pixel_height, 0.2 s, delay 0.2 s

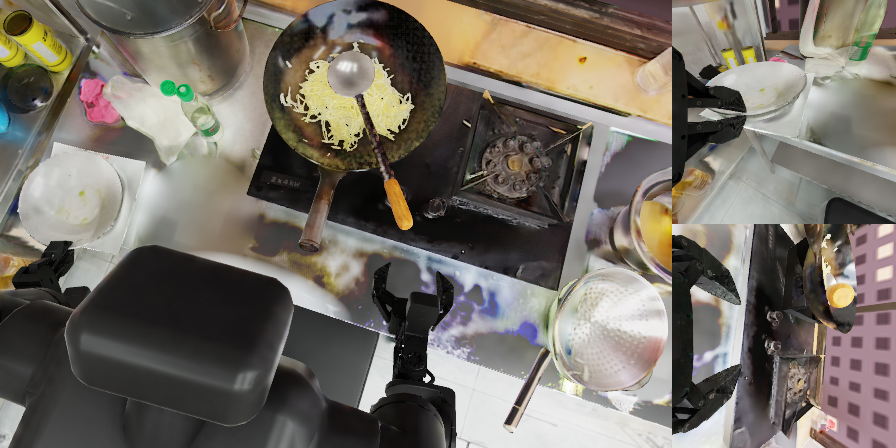R 161 921 86, 16 58 80, 98 -2 -19, 95. L -627 1033 135, -5 72 70, 1 70 -72, 6. Camera 1114, 0 98 18, 100 0 0

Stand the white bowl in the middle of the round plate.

L069246076500501501527
